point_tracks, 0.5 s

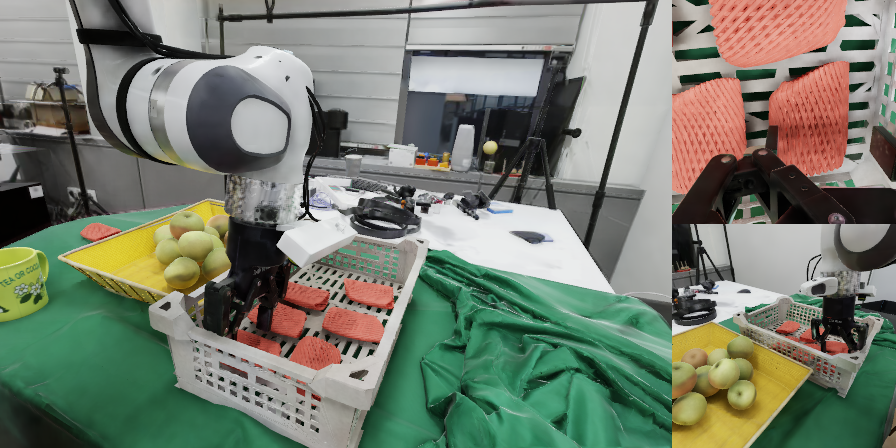R -119 152 434, -16 96 22, -40 14 -91, 70. Camera 357, 5 -94 -34
0: (256.5, 253.5, 0.408)
1: (266.7, 324.4, 0.475)
2: (222.6, 355.8, 0.393)

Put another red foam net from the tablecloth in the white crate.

0: (256.5, 253.6, 0.407)
1: (266.7, 324.6, 0.474)
2: (222.7, 356.0, 0.393)
